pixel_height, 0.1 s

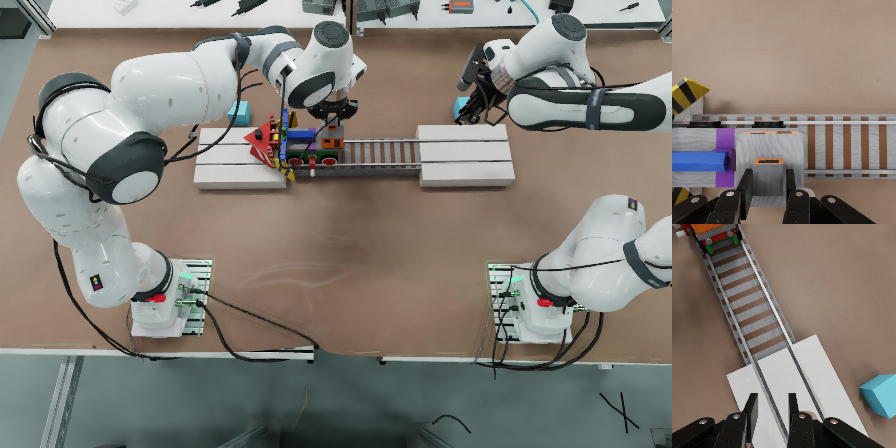R 322 895 652, -28 95 13, 42 0 91, 29. L -26 928 666, -2 99 14, 100 2 0, 29. Camera 1157, -2 93 36, 100 2 0

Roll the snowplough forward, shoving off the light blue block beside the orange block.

R462116262500500500499 L357122219498497498499
